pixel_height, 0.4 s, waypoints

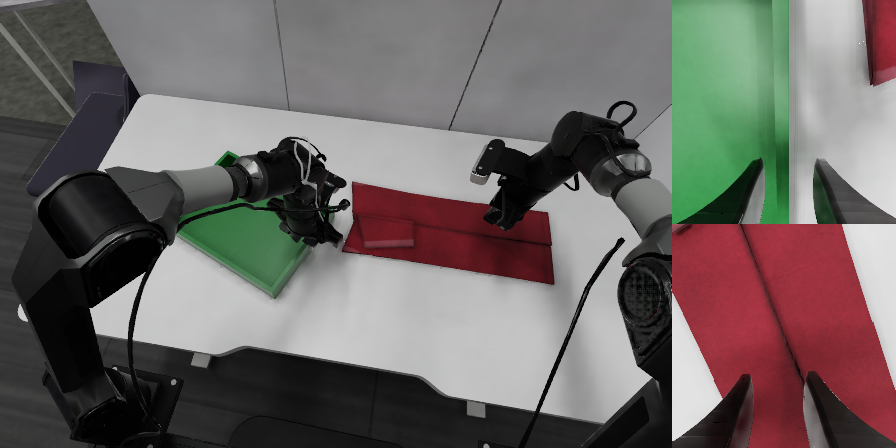R 287 592 349, -18 98 8, 52 2 86, 26. L -56 643 317, -2 100 0, 85 2 -53, 26. Camera 708, 0 88 48, 100 0 0

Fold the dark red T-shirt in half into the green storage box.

R530213082498578495501 L329226069518490497500
